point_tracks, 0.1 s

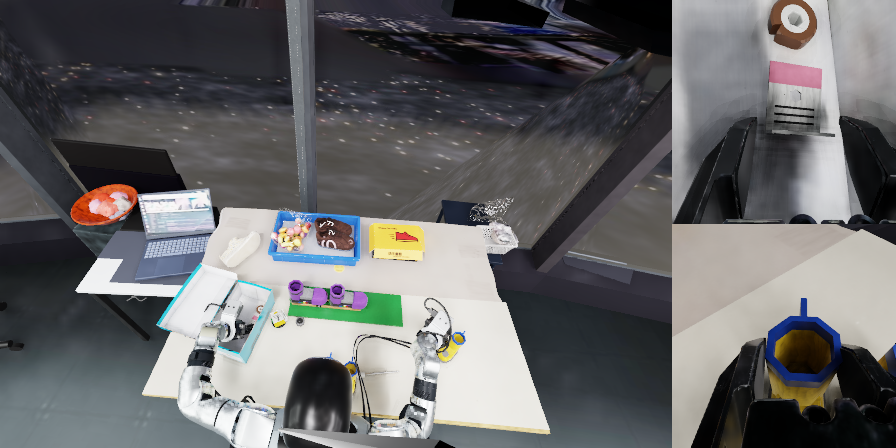R 353 328 981, 61 -17 77, 72 53 -45, 41. L -300 348 1013, 39 17 91, 91 11 -41, 48. Camera 1019, 3 -67 -74
0: (429.1, 339.8, 0.888)
1: (434.3, 316.5, 0.995)
2: (450.4, 329.0, 0.968)
10: (223.0, 330.9, 0.905)
11: (256.5, 327.9, 1.000)
12: (241.1, 323.0, 1.027)

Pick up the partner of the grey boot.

0: (429.1, 339.8, 0.888)
1: (439.6, 320.6, 0.986)
2: (444.9, 324.7, 0.977)
10: (222.9, 330.5, 0.902)
11: (256.6, 327.0, 0.997)
12: (241.1, 321.9, 1.025)
